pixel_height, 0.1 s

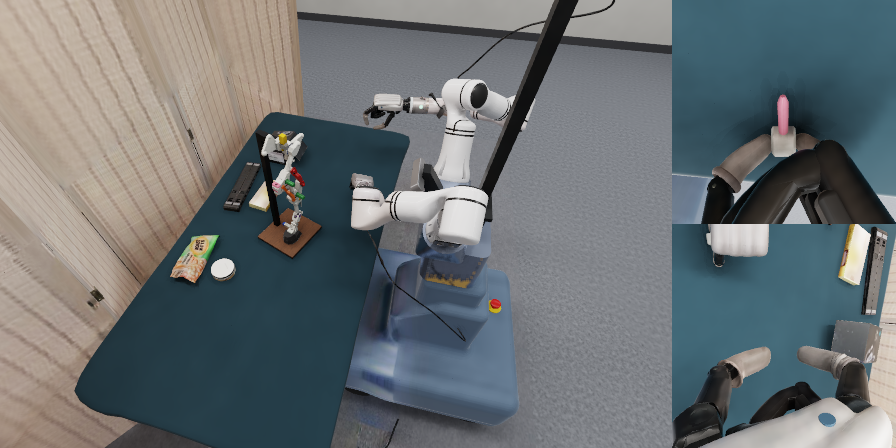R 128 815 1162, -54 82 -18, -84 -53 11, 23, tips 14 95 118, 4 119 150, -8 77 94, -25 82 78, -43 76 77. L 109 1045 1006, 35 94 -2, 7 -1 100, 16, tips 17 96 113, 44 112 139, 34 76 79, 51 74 70, 61 81 51. Camera 1053, 0 76 64, 100 0 0

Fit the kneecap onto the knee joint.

R371126239500500500508i500500500l500500500 L365199013500500500484m500500500
